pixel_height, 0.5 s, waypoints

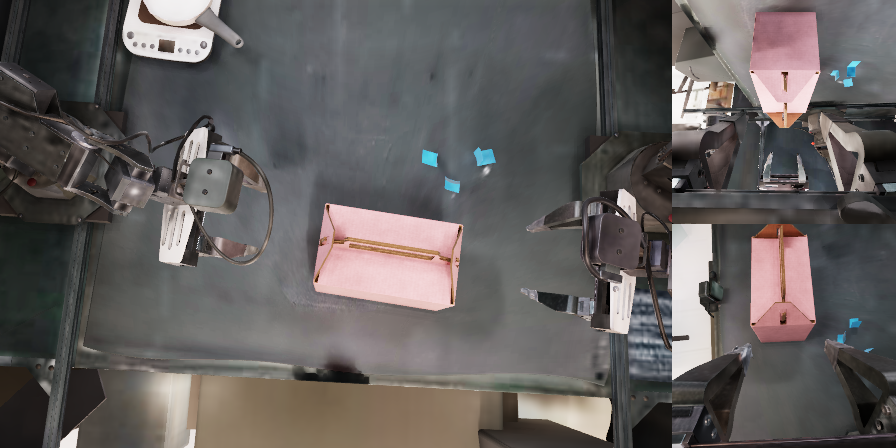R 241 681 94, -71 69 11, 17 2 99, 68. L -91 685 146, 71 69 -12, 16 1 99, 68. Camera 928, 1 98 20, 100 -1 0

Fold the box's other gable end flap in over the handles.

done
